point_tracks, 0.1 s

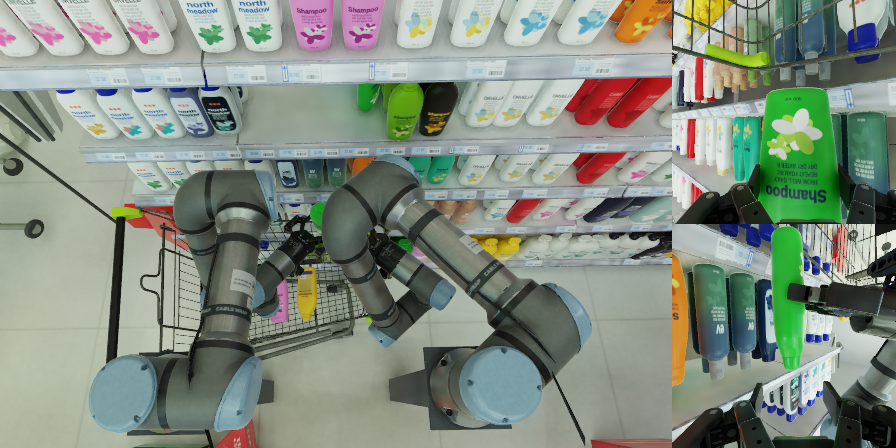R 33 5 1146, -78 -58 24, -63 73 -27, 65. L -38 -9 1271, 62 -64 45, -78 -58 25, 75. Camera 948, -1 -37 -93
0: (384.2, 252.2, 1.117)
1: (358.0, 214.4, 1.158)
2: (338.5, 237.4, 1.135)
10: (296.8, 247.8, 1.217)
11: (311.3, 212.0, 1.282)
12: (335.7, 230.2, 1.259)

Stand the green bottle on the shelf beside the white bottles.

0: (380.6, 249.7, 1.120)
1: (354.7, 212.1, 1.161)
2: (335.1, 235.0, 1.138)
10: (296.8, 247.7, 1.217)
11: (316.3, 215.6, 1.277)
12: (330.5, 226.3, 1.264)
